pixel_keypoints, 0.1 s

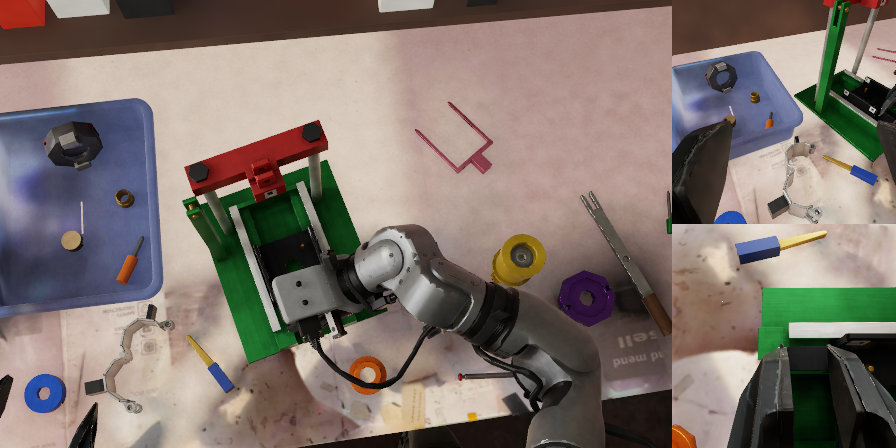R -51 104 855, -67 42 62, -35 -91 23, 20. L -261 160 681, 28 -82 50, 96 27 -9, 80. Camera 899, 0 -27 -96

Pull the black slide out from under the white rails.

R531590498464673498454629497 L148907500
